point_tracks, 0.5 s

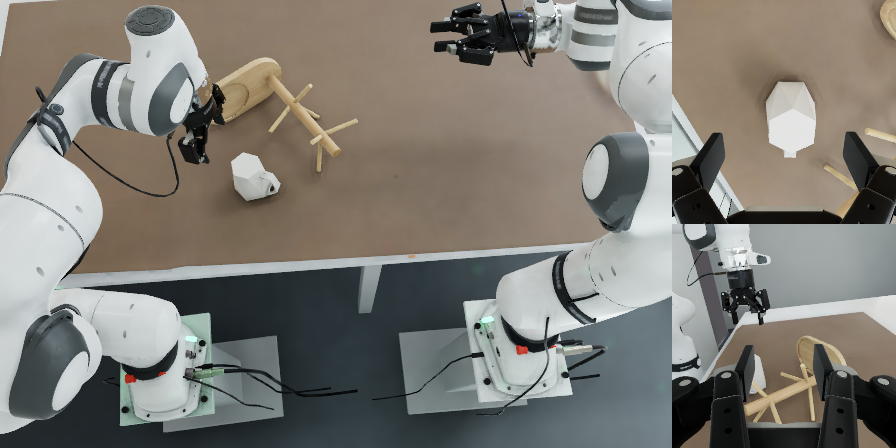R 192 -353 1007, -100 7 0, -7 -89 45, 47. L -247 -164 1070, 5 37 93, 27 -90 34, 88. Camera 1138, -2 -35 -94
0: (501.0, 32.3, 1.007)
1: (440.5, 50.0, 0.992)
2: (435.0, 24.3, 1.022)
10: (195.6, 108.6, 0.958)
11: (222.3, 120.2, 1.088)
12: (203.4, 165.6, 1.051)

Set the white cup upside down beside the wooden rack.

0: (500.9, 32.5, 1.007)
1: (440.4, 50.1, 0.992)
2: (435.0, 24.5, 1.022)
10: (186.6, 111.9, 0.952)
11: (214.0, 123.3, 1.082)
12: (194.1, 168.9, 1.045)
